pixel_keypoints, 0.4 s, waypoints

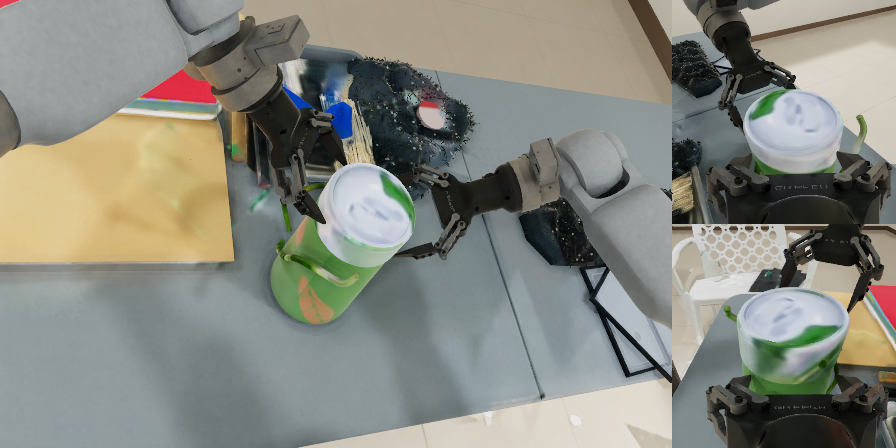R 66 -1 797, -96 27 9, -22 -90 38, 99. L 0 -40 732, 49 61 62, -28 79 -55, 99. Camera 811, 40 -43 -81

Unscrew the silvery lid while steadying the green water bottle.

R624470499551553504533453498 L447393477497524503504417488
